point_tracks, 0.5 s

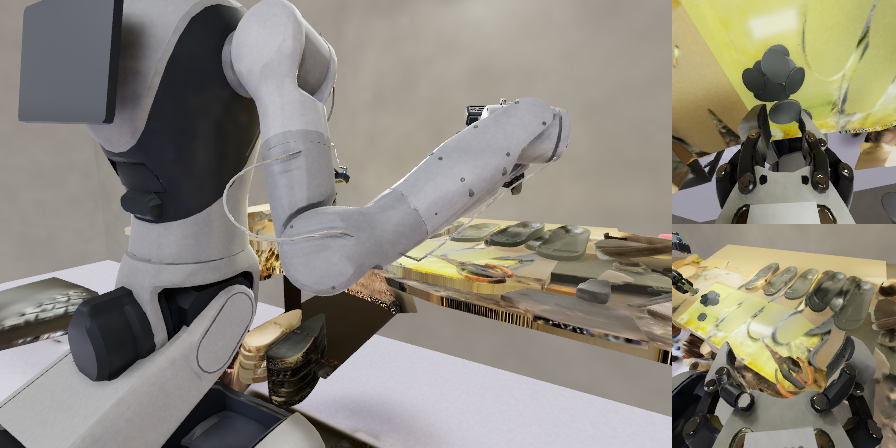R 293 -86 714, 17 13 98, 98 7 -18, 126. L -25 -31 1086, 23 94 25, 73 0 -69, 38. Camera 235, -1 -98 -17
0: (494.9, 164.4, 0.597)
1: (442.0, 180.3, 0.727)
2: (517.4, 183.5, 0.701)
10: (318.8, 176.5, 1.056)
11: (334.8, 213.9, 1.066)
12: (321.4, 214.2, 1.106)

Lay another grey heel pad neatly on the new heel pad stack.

10: (321.8, 169.9, 1.051)
11: (334.5, 208.4, 1.059)
12: (326.2, 208.0, 1.096)
